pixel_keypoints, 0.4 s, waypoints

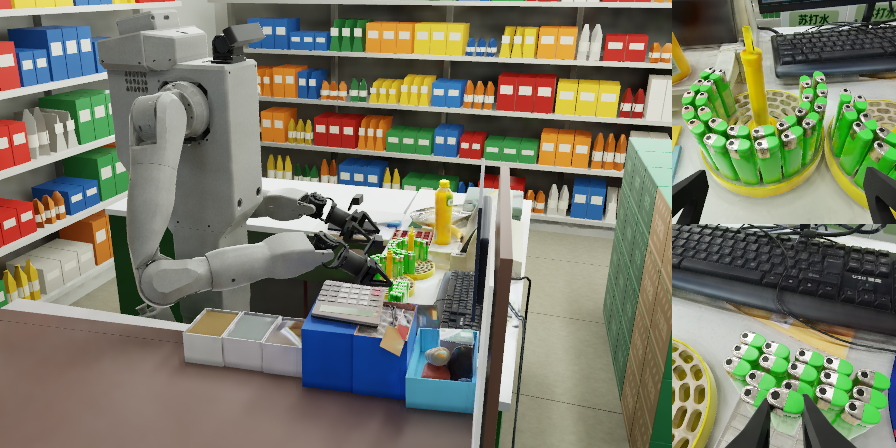R 143 162 1842, 86 47 21, 4 35 -94, 18. L 116 36 2115, 87 45 -18, -35 34 -87, 89. Camera 877, 0 -94 -34

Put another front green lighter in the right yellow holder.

R508553493543570498546576505
